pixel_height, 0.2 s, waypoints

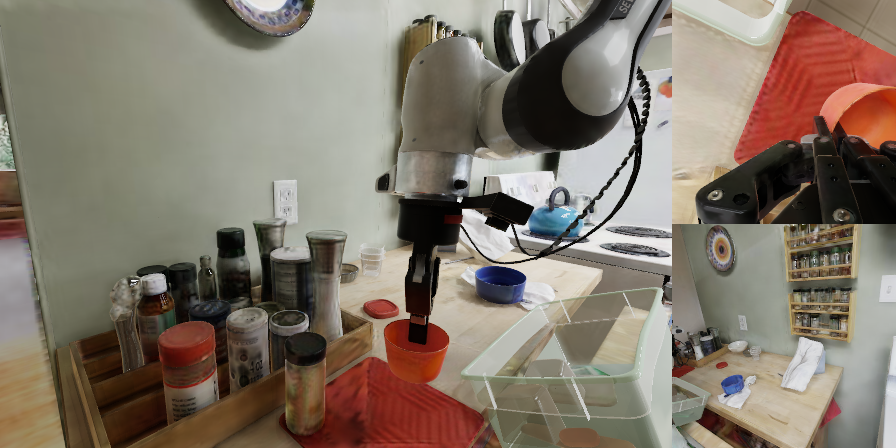R 105 211 374, -7 99 -14, -37 -16 -91, 5. Camera 310, 0 19 98, 100 -1 0

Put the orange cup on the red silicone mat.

R394369078497497500495
